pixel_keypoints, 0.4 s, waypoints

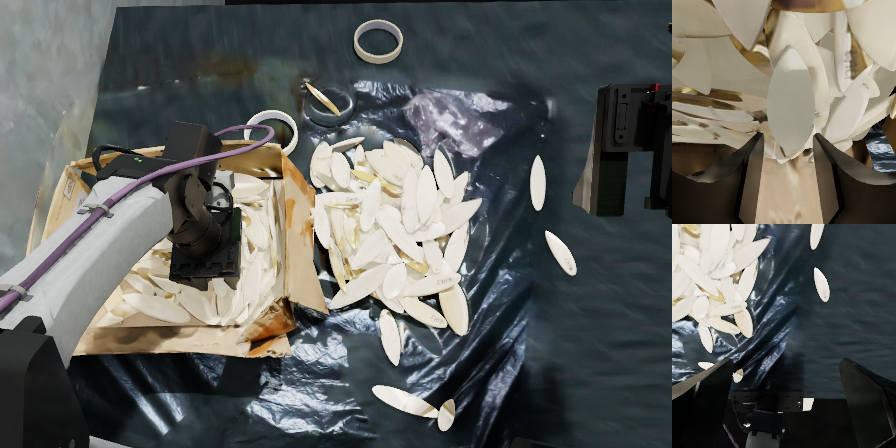R 274 -32 425, -1 -15 99, 100 -1 0, 87. L -172 82 669, 5 36 93, 100 -4 -4, 40. Camera 699, 0 -36 -93

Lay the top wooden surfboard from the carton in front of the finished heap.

L357544508404576508366578508
